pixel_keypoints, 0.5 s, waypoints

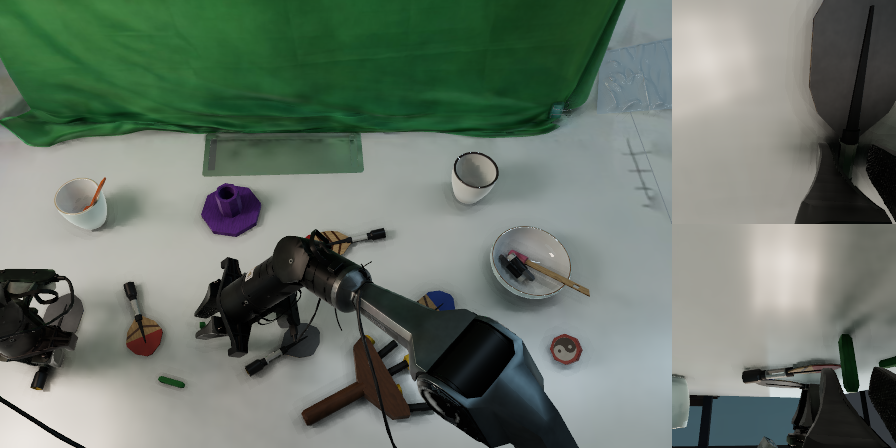R -193 147 822, -70 46 54, 18 85 -50, 27. L -427 195 816, 1 55 83, 100 4 -5, 28. Camera 824, 2 -51 -86

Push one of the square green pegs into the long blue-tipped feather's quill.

R421600500370638492371657508 L171648500219697501206697499
